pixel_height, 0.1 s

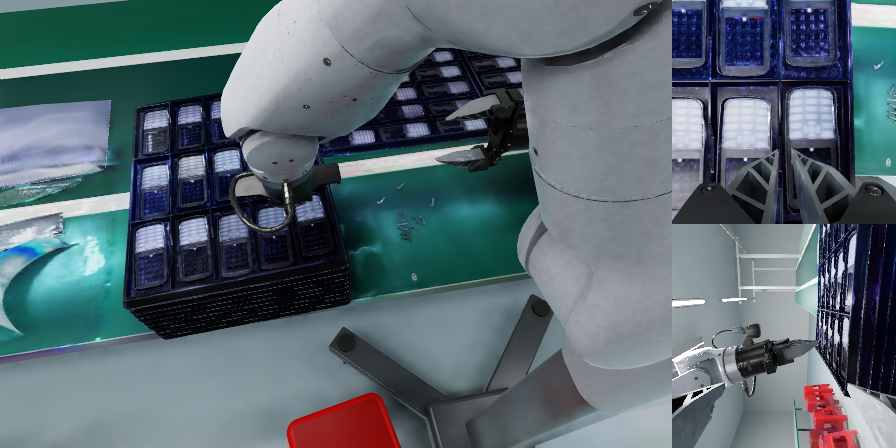R 166 488 481, -98 1 -19, 1 100 0, 82. L -71 548 395, -5 97 26, 98 0 19, 9. Camera 762, -1 83 56, 100 1 0

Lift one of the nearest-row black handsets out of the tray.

R448139275500500500500 L293210210500500500499
